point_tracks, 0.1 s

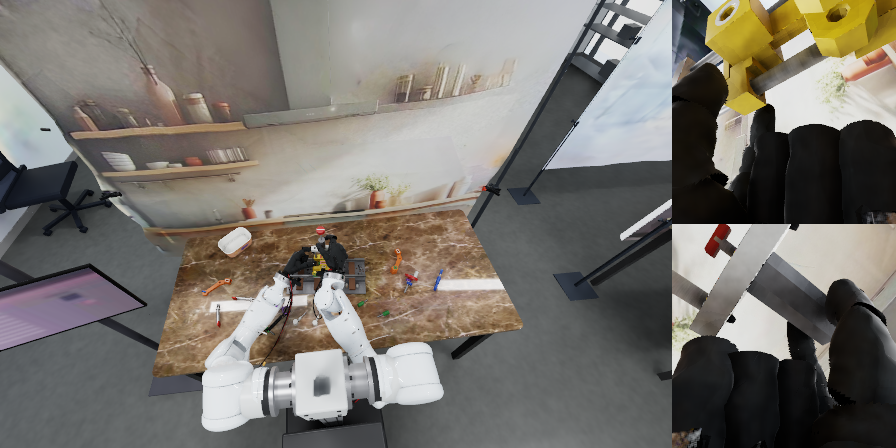R -56 69 1112, -71 -67 22, -68 57 -46, 23, tips 11 -124 207, 17 -159 189, -24 -127 100, -12 -128 91, 9 -120 81. L -93 148 1211, 96 -17 -22, 0 -79 62, 33, tips -28 122 204, -16 159 196, -28 125 101, -16 123 93, 2 118 87. Camera 1262, -2 -62 -79
0: (343.5, 262.2, 1.086)
1: (325.9, 238.0, 1.122)
2: (318.3, 244.4, 1.103)
3: (0.011, -0.124, 0.207)
4: (0.017, -0.159, 0.189)
5: (-0.024, -0.127, 0.100)
6: (-0.012, -0.128, 0.091)
7: (0.009, -0.120, 0.081)
10: (289.4, 261.8, 1.238)
11: (315.0, 252.6, 1.228)
12: (314.5, 263.2, 1.195)
13: (-0.028, 0.122, 0.204)
14: (-0.016, 0.159, 0.196)
15: (-0.028, 0.125, 0.101)
16: (-0.016, 0.123, 0.093)
17: (0.002, 0.118, 0.087)

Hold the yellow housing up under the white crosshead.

0: (343.4, 262.2, 1.086)
1: (323.8, 239.7, 1.117)
2: (320.3, 242.7, 1.108)
10: (291.3, 261.8, 1.237)
11: (317.0, 252.5, 1.227)
12: (316.4, 263.5, 1.193)
14: (-0.015, 0.159, 0.196)
